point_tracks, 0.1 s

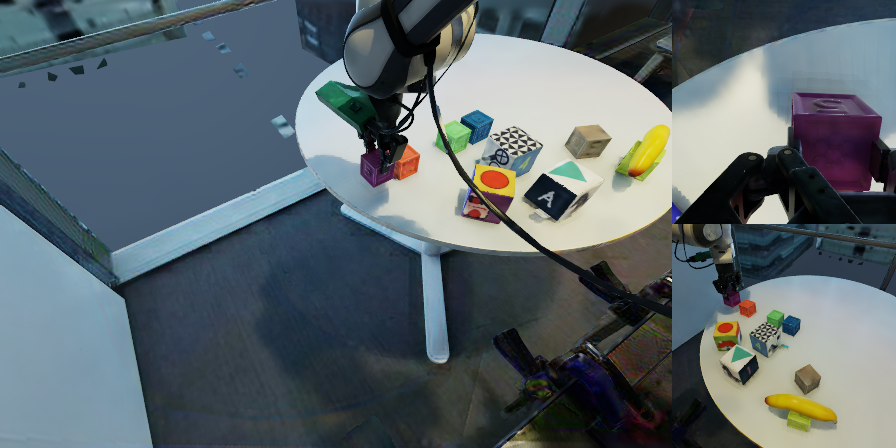R 88 -131 684, 5 65 76, -52 -63 58, 49. Camera 526, -6 -63 -78
0: (380.7, 110.2, 0.594)
1: (387.6, 170.9, 0.664)
2: (368.2, 154.2, 0.704)

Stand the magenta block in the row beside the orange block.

0: (377.4, 123.7, 0.624)
1: (379.5, 174.4, 0.709)
2: (372.0, 167.2, 0.725)
